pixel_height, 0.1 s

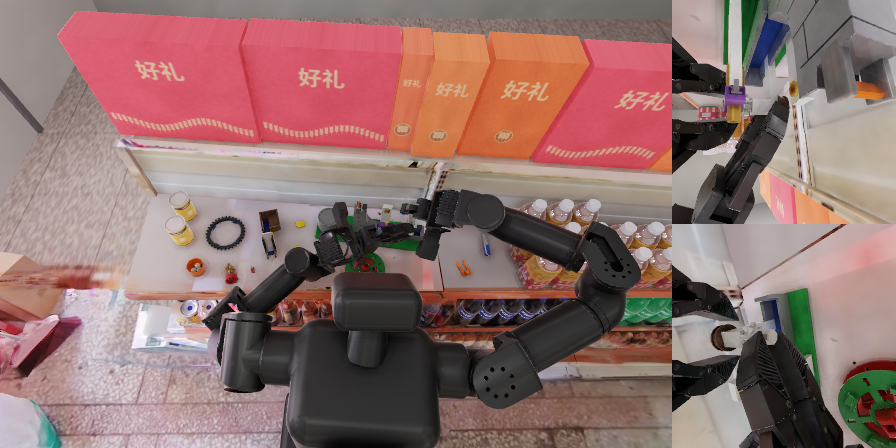R 242 982 650, -15 83 54, -95 -27 15, 46. L 221 982 584, 91 23 35, 26 -97 -4, 27. Camera 1088, 1 85 53, 100 -1 0

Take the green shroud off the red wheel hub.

R414212112500500500501 L407233104499501501512
